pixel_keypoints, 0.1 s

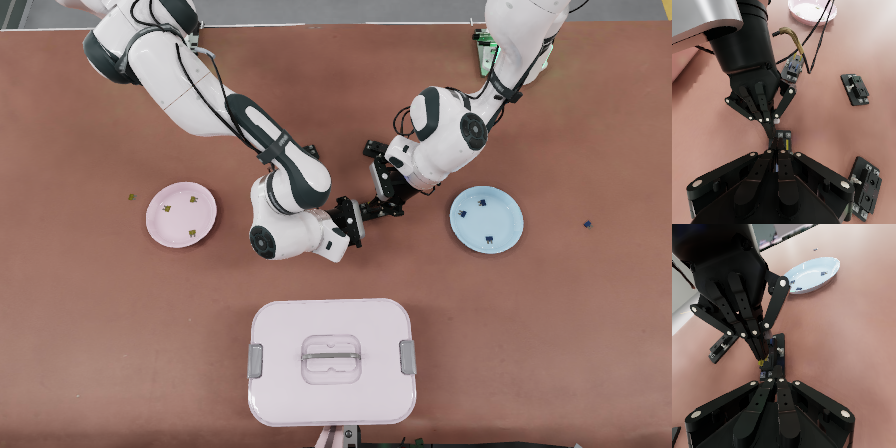R 73 -19 1084, 62 -17 77, 24 97 1, 0. L 99 -51 1059, -45 35 82, -25 -93 26, 3. Camera 1034, -2 -35 -94

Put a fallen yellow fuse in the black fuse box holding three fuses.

R499502503528487503529494503 L565442505538468504539476505
